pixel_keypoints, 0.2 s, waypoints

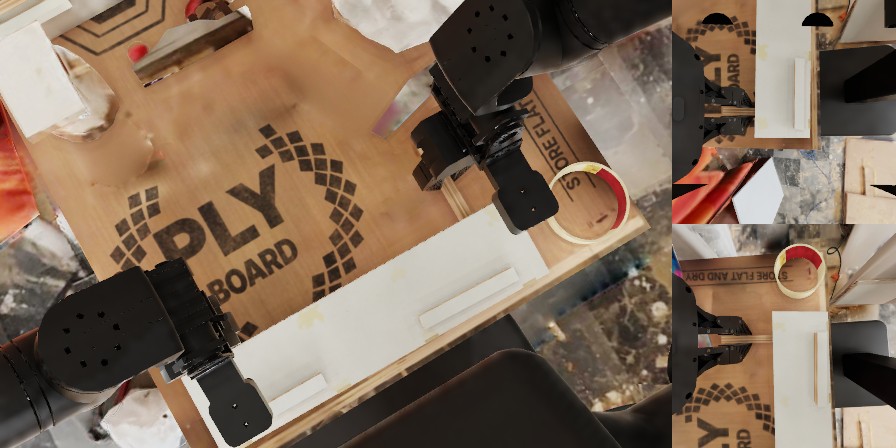R 128 -61 1012, 2 20 98, -88 48 -8, 15. L -146 130 967, -3 12 99, -87 48 -8, 15. Camera 1006, 0 -17 -99

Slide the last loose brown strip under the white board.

R627404497621439497607450498 L360670500367675501382662499
